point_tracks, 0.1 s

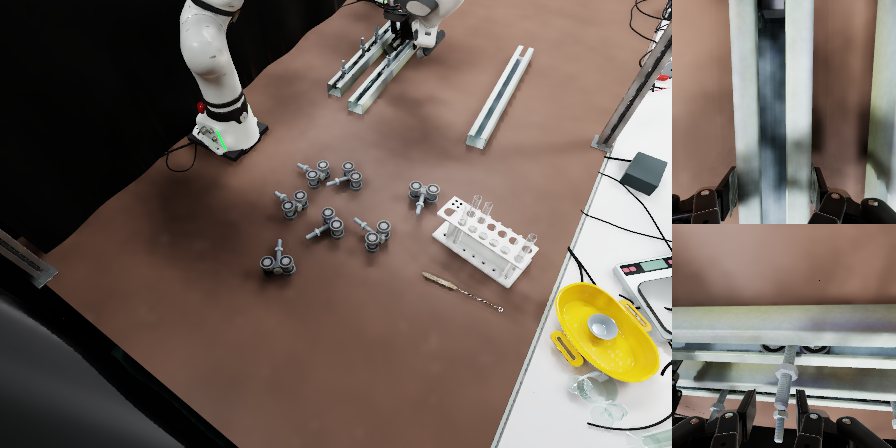R 188 -610 1374, -41 9 91, -59 73 -34, 34. L 270 -678 1503, 7 58 81, -84 -40 35, 57. Camera 870, -7 -58 -81
0: (410.2, 29.3, 1.265)
1: (394.4, 43.4, 1.383)
2: (385.9, 52.5, 1.364)
10: (410.0, 13.4, 1.405)
11: (398.2, 42.9, 1.516)
12: (416.6, 47.8, 1.489)

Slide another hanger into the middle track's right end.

0: (407.9, 22.7, 1.230)
1: (391.7, 37.9, 1.348)
2: (383.0, 47.1, 1.329)
10: (410.0, 13.4, 1.405)
11: (401.4, 43.7, 1.512)
12: (413.4, 46.9, 1.494)
